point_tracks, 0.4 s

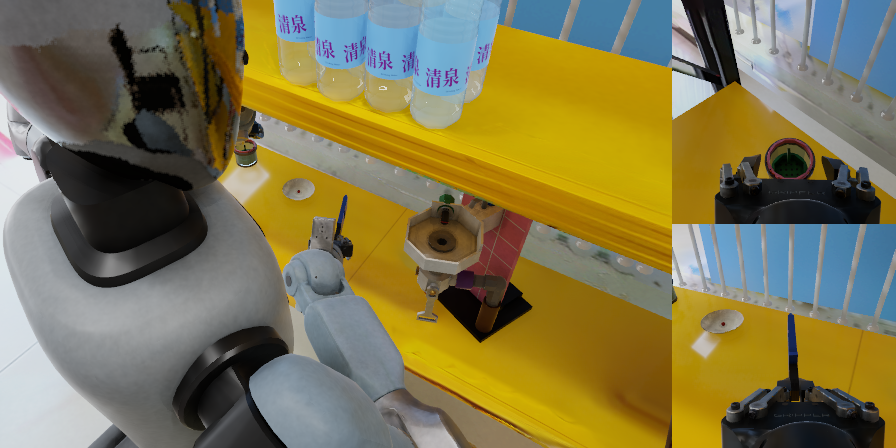R 3 28 1171, 14 -21 97, 99 11 -12, 10. L -248 -229 1387, -10 1 99, 99 -10 10, 68. Camera 924, 0 -70 -71
0: (329.2, 250.2, 1.054)
1: (330.7, 235.8, 1.172)
2: (343.8, 237.3, 1.169)
10: (239.2, 129.2, 1.268)
11: (259.4, 136.6, 1.391)
12: (226.1, 139.4, 1.382)

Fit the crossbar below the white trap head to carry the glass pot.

0: (326.8, 272.9, 1.012)
1: (324.5, 258.1, 1.130)
2: (333.5, 259.9, 1.130)
10: (229.3, 150.3, 1.276)
11: (254.8, 144.9, 1.392)
12: (221.9, 146.6, 1.393)
